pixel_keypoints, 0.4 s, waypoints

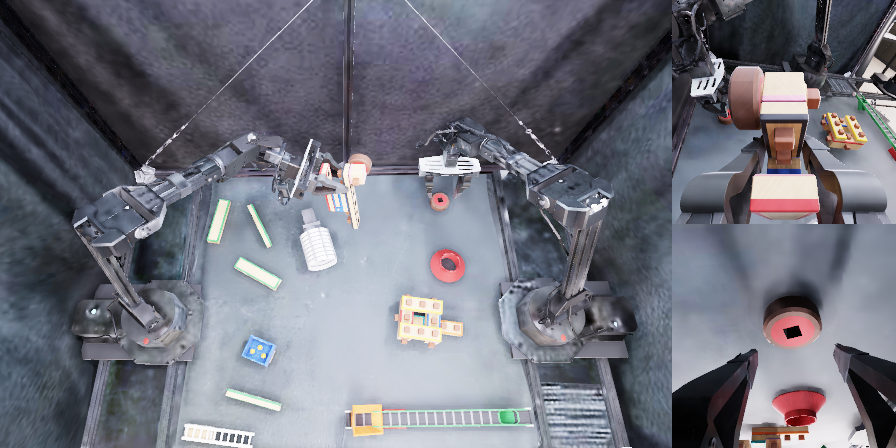R 291 -83 1126, 2 64 77, 100 2 -4, 58. L 21 -91 920, 92 36 18, -19 78 -59, 31. Camera 1056, -2 -40 -92

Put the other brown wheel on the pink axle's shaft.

R614418525590463525620468521 L459408500508444510510434490
